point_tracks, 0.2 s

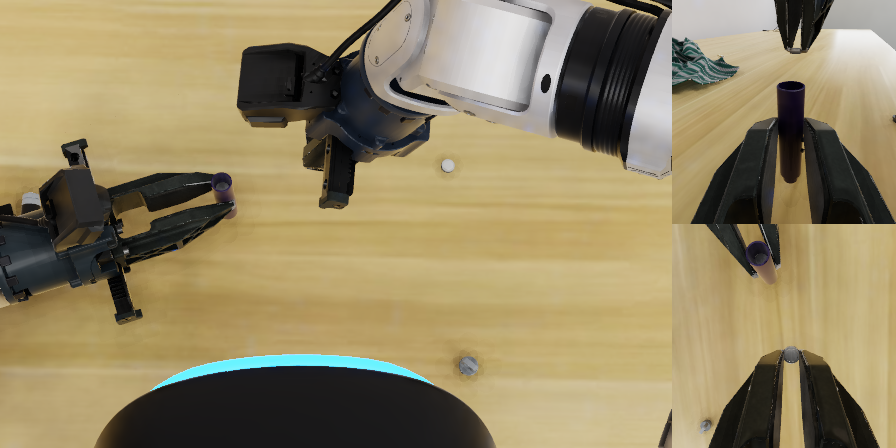R -11 -43 782, -37 26 89, 8 -95 31, 8. L -76 -17 813, 95 -30 10, 32 90 -28, 13. Camera 842, 1 -30 -95
0: (401.9, 79.5, 0.675)
1: (315.7, 173.5, 0.778)
2: (319.4, 130.2, 0.786)
10: (24.3, 256.2, 0.801)
11: (221.0, 221.0, 0.808)
12: (205.7, 173.5, 0.818)

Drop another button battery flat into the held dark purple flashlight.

0: (367.2, 87.3, 0.671)
1: (281.3, 176.2, 0.774)
2: (284.7, 141.1, 0.781)
10: (24.2, 256.0, 0.801)
11: (217.9, 211.5, 0.810)
12: (208.5, 182.3, 0.816)
